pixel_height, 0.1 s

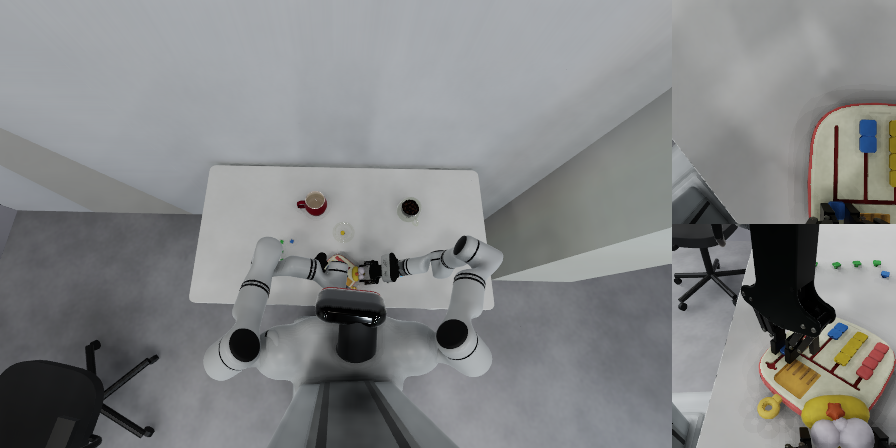R 103 1239 192, -70 71 0, 1 0 100, 52. L 4 1232 148, 3 100 0, 65 -2 76, 12. Camera 1264, 0 95 30, 100 0 0

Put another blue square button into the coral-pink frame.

R363273026500500500495 L337284033500500500488
